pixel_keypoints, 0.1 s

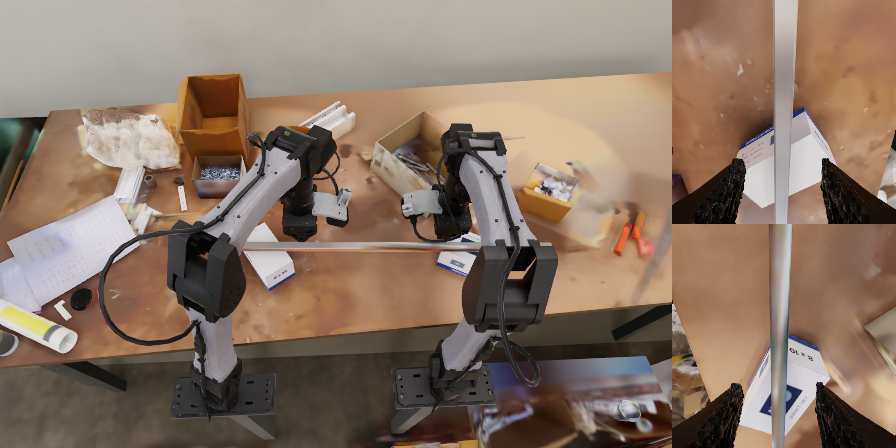R 228 10 878, 0 54 84, 0 -84 54, 49. L -73 10 877, -2 54 84, 1 84 -54, 49. Camera 912, 1 -53 -85

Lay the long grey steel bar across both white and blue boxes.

done
